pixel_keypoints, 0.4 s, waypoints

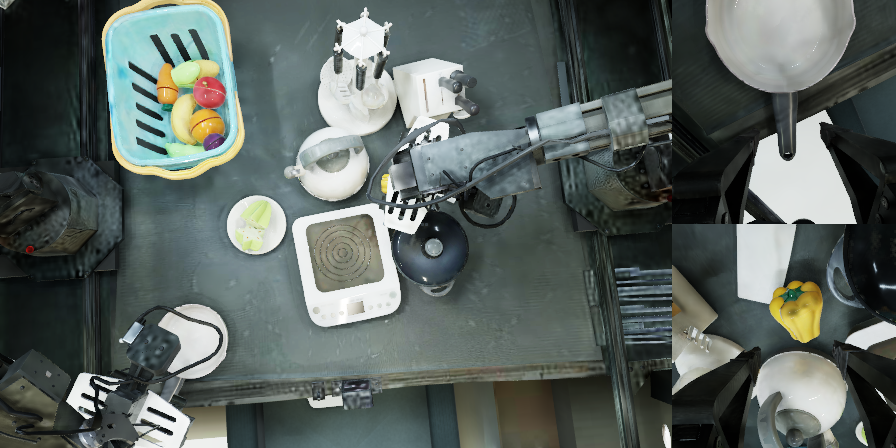R 102 -71 660, 6 -5 100, -31 95 6, 55. L -258 250 629, 0 12 99, 92 38 -5, 47. Camera 733, 0 -12 -99

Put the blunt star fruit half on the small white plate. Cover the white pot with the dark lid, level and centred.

R569432608568405589554470589 L303780600355757582320733581
